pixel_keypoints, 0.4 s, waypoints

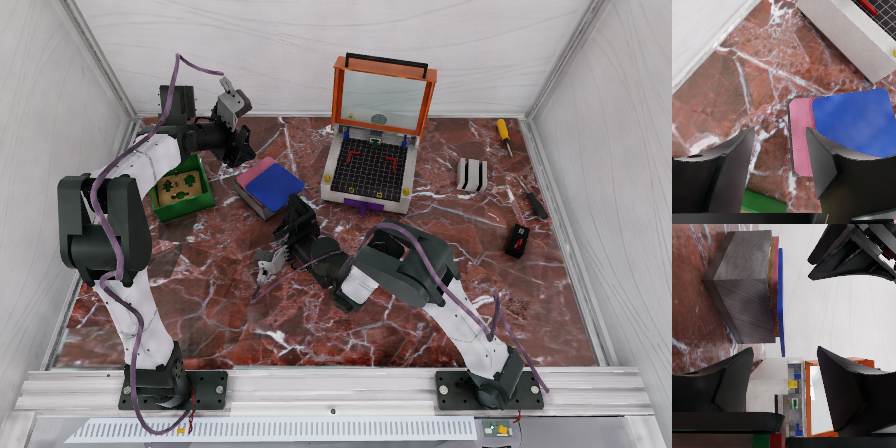R -99 -35 924, -62 -68 39, 1 -51 -86, 69. L -212 -184 940, 62 -22 75, 64 70 -32, 52. Camera 857, 1 -51 -86

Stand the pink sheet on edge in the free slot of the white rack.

R482520514453481511449452519 L365390500419399499400367501
